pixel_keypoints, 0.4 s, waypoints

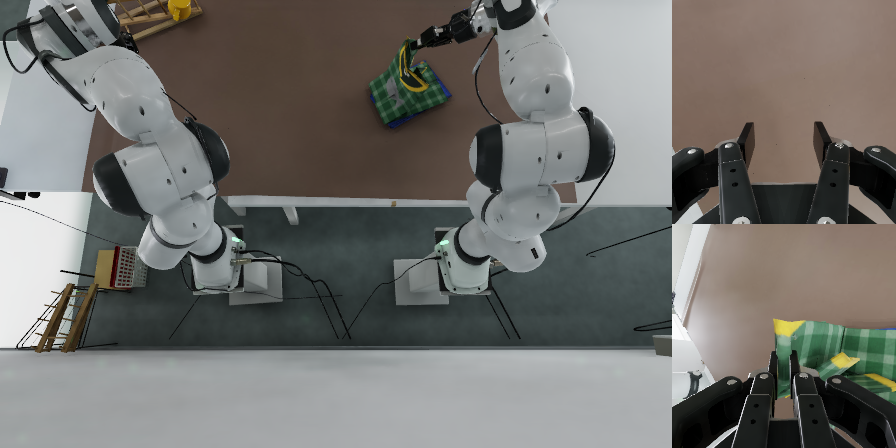R 227 -505 1059, -77 7 63, 60 -23 77, 12. L -560 -410 1038, -1 25 97, 22 -94 25, 51. Camera 1139, 0 -25 -97

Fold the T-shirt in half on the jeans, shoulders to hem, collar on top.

R627230526585249533589250523 L275235500305263501296299499
